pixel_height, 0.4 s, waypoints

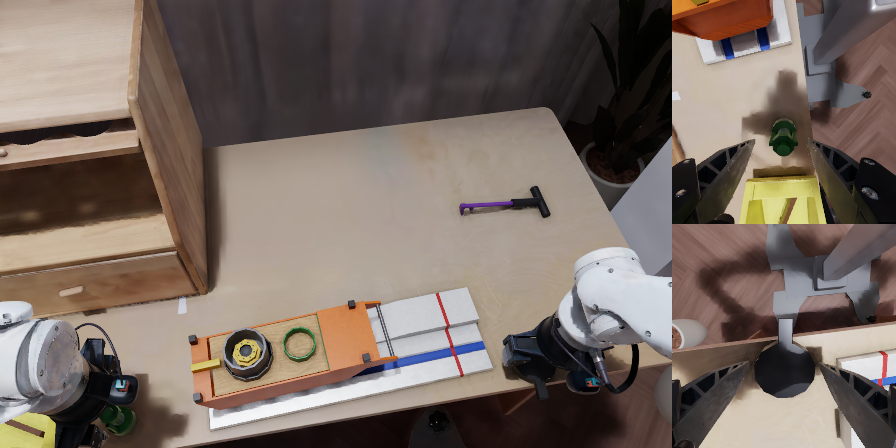R 325 794 258, 0 100 0, -100 0 -3, 85. L -329 745 165, 0 100 1, -1 1 -100, 62. Camera 817, 0 84 55, 100 0 0

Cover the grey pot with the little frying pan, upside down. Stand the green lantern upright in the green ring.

R535360016500502500497 L110415054500500500499
